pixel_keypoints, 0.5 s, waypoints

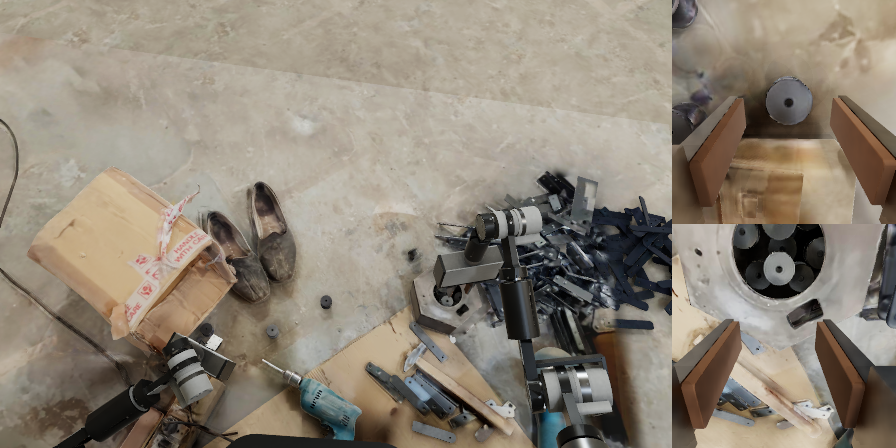R 298 163 1344, 1 54 84, 98 -15 9, 37. L -300 341 1369, 6 32 95, 89 41 -19, 43. Camera 1445, 1 -45 -89

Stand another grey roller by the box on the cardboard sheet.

R631565500609602500634597500 L371703529393717527375703526
